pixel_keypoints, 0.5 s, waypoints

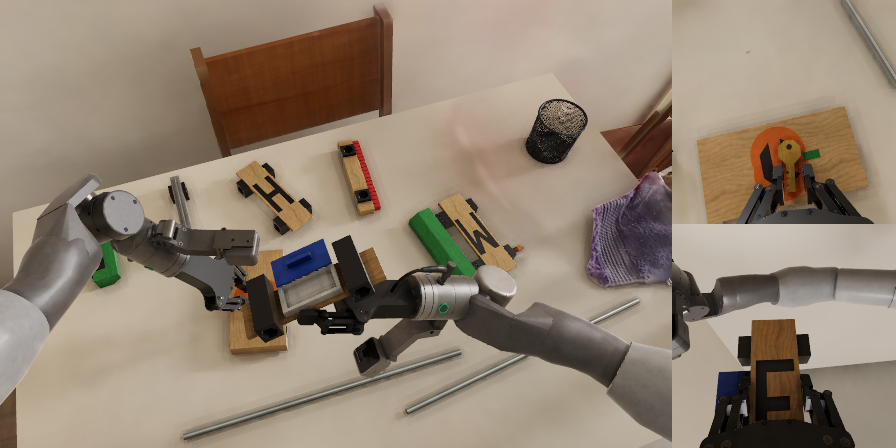R -37 86 597, -92 -6 -39, 26 66 -70, 46. L -140 113 817, 57 46 67, -7 85 -52, 18. Camera 811, 0 -53 -85

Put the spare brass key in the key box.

R559612500467602473470621528 L358566516413630514417593516
